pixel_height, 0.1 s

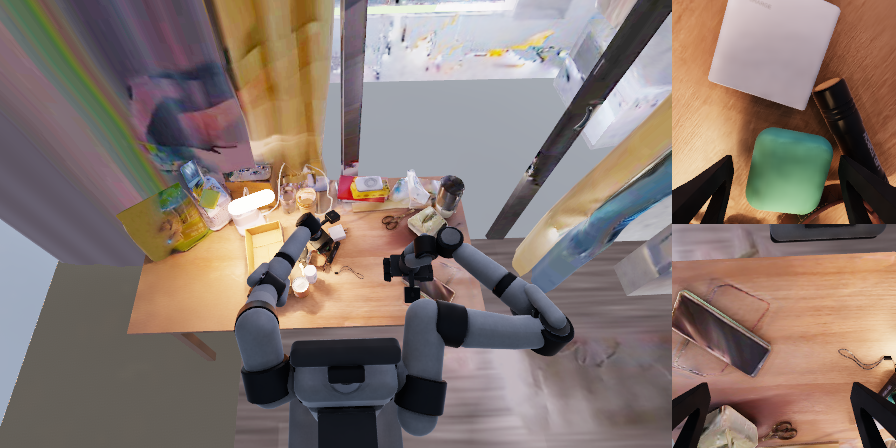R 184 1111 464, 0 100 -2, -100 0 1, 89. L -72 1318 689, 28 96 7, 63 -12 -77, 66. Camera 1344, -2 86 51, 100 2 0

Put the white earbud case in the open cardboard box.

L323244021500501500501
